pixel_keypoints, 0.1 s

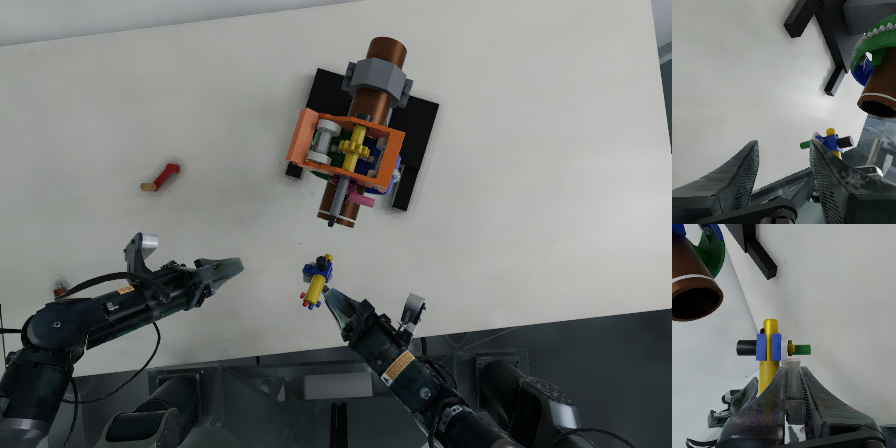R -3 123 560, -65 -59 49, 3 62 78, 12. L -174 74 545, 63 -24 73, 65 -34 -68, 47. Camera 696, -1 -2 -100

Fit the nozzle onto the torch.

R550696500498607508498616492 L301600508388547517367562515
